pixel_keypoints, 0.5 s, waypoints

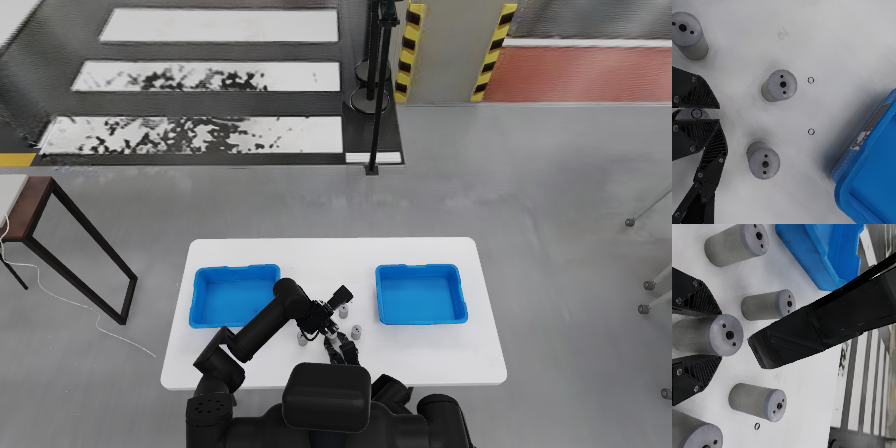R -12 404 1443, -38 -39 84, 90 -35 25, 35. L -11 352 1404, 25 34 91, 66 63 -42, 11. Camera 1458, 1 -56 -83

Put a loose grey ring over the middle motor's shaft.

R510703500491673501502665499 L488651498500660499496653496
